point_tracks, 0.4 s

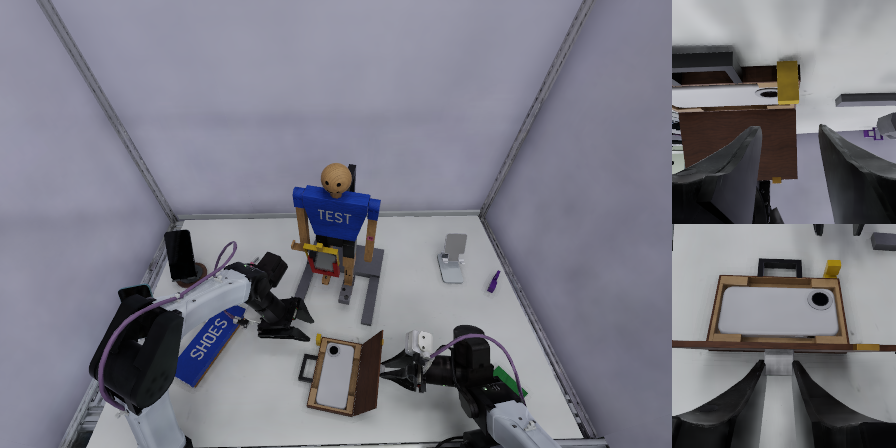R 112 328 701, -95 1 30, 20 -72 66, 20. L -79 270 801, 42 68 60, 18 -71 68, 41. Camera 836, 0 -69 -72
0: (441.7, 376.5, 0.665)
1: (384.7, 378.6, 0.688)
2: (386.4, 360.3, 0.714)
10: (280.5, 304.4, 0.729)
11: (308.1, 318.1, 0.821)
12: (302.2, 340.5, 0.780)

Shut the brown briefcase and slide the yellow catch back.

0: (441.7, 376.5, 0.665)
1: (384.8, 376.9, 0.690)
2: (386.2, 361.6, 0.712)
10: (285.9, 309.6, 0.743)
11: (312.2, 322.6, 0.836)
12: (306.7, 344.4, 0.795)
